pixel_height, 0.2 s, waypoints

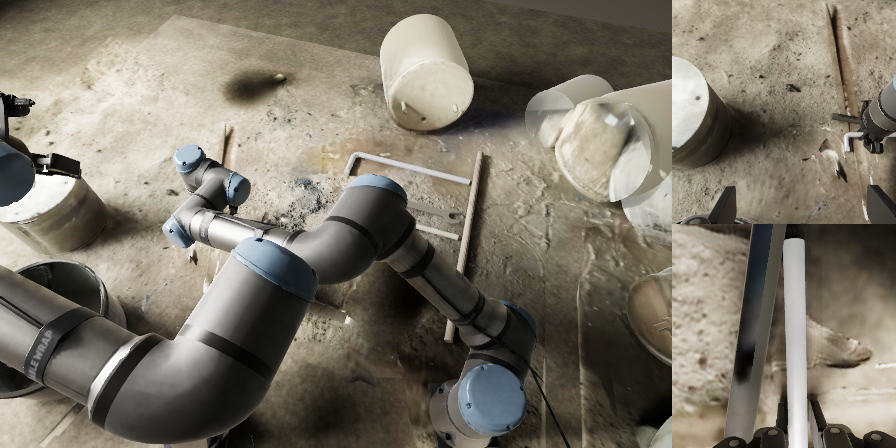R -348 983 648, 0 100 0, 0 0 -100, 19. L -536 561 493, -2 88 48, 100 2 1, 88. Camera 996, 1 83 56, 100 -1 0

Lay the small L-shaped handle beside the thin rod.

R220228013500500500481
